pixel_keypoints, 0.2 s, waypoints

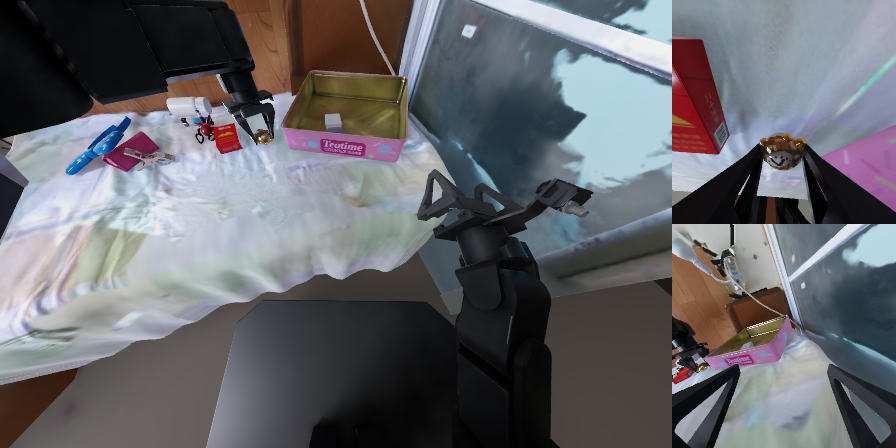R 202 -65 309, -1 -88 48, 95 15 29, 99. L -190 -226 491, 12 65 75, 84 -47 27, 42. Base. Camera 326, 0 -51 -86

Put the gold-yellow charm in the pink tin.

R650544500 L404287490437367486417377489 B500500500
